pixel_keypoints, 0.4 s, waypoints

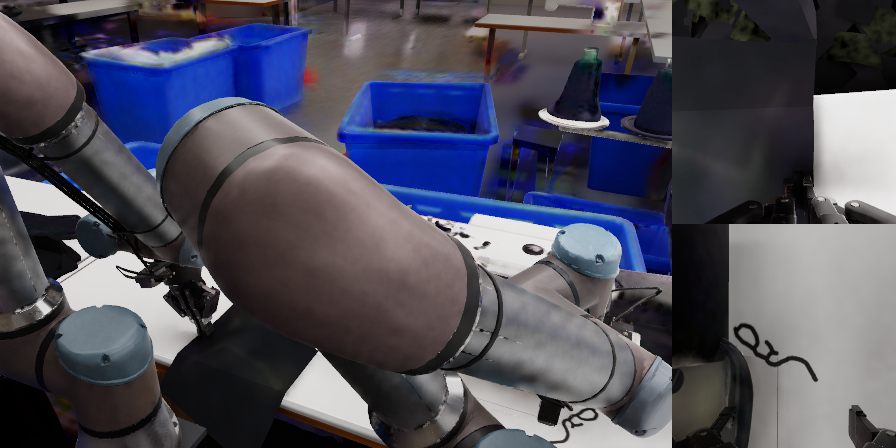R 327 266 859, 9 77 63, -41 61 -68, 88. L -257 203 1096, 27 90 33, -85 6 52, 9. Camera 713, 0 -88 -47

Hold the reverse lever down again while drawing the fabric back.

R725686500717719498706802502 L397518619411591612418590618
